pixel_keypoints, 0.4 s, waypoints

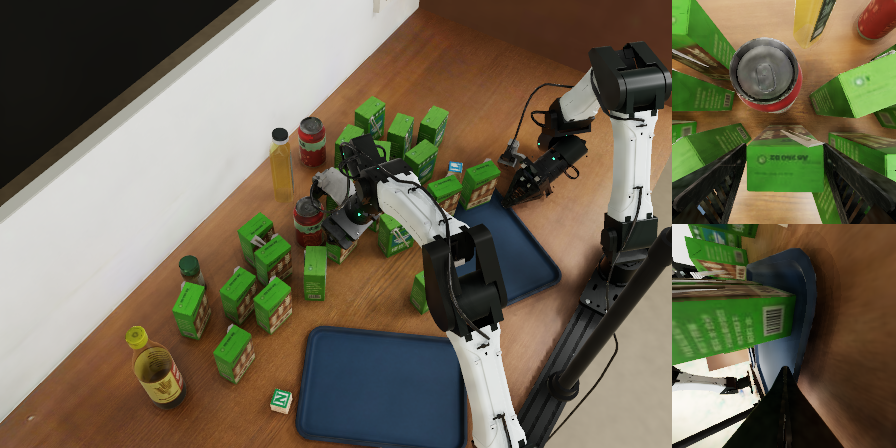R 371 -47 1356, -75 66 12, 40 29 87, 0. L 12 3 1234, -35 32 88, 60 -64 47, 81. Camera 1101, 0 -58 -82

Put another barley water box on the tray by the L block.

R715415502673472504675477504 L530469498513488489498513508
